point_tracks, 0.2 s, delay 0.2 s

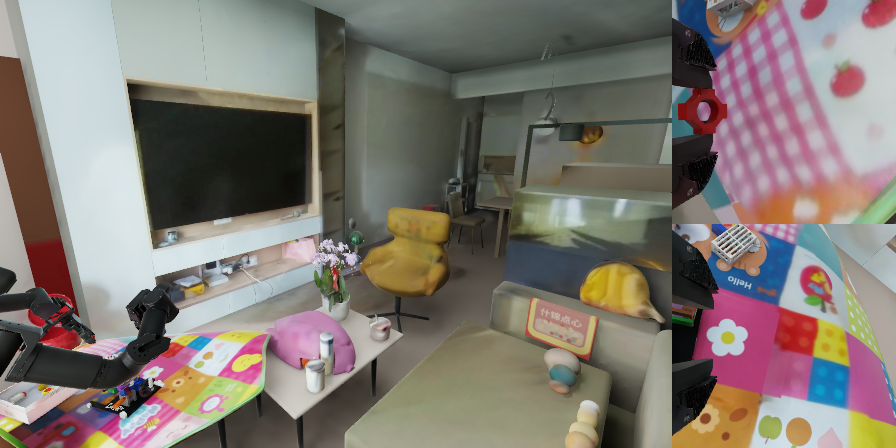R -788 471 1337, -21 71 67, 95 32 -5, 46. L -1232 585 1577, 43 78 45, -64 -9 76, 40. Camera 1021, 0 -97 -24
0: (147.2, 319.3, 1.256)
1: (145.8, 331.0, 1.338)
2: (159.8, 336.0, 1.335)
10: (73.9, 324.4, 1.522)
11: (92.9, 337.3, 1.600)
12: (93.4, 341.6, 1.554)

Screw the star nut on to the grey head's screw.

0: (147.2, 319.3, 1.256)
1: (145.8, 330.9, 1.338)
2: (159.9, 336.0, 1.335)
10: (73.7, 326.7, 1.501)
11: (94.7, 340.7, 1.559)
12: (95.1, 341.5, 1.544)
